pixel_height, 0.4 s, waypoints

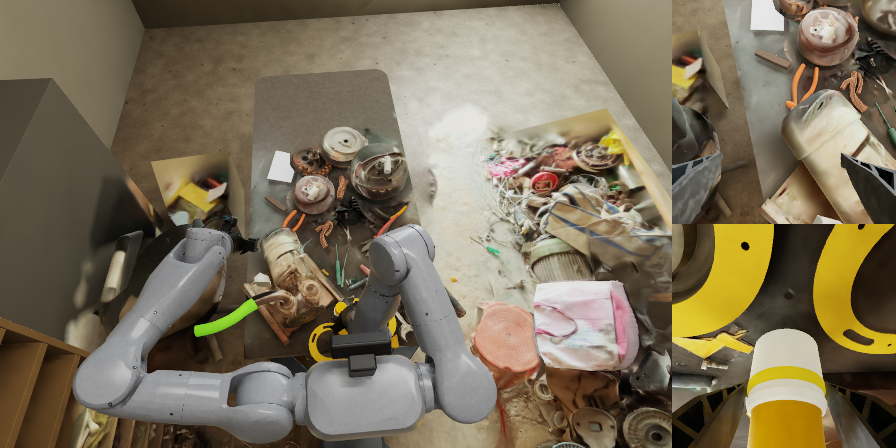R -1 1233 393, -33 84 42, -80 -2 -60, 47. L -294 1000 537, 10 82 56, 98 1 -20, 83. Camera 1282, -1 86 51, 100 2 0

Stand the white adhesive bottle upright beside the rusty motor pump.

R341312049500500500487
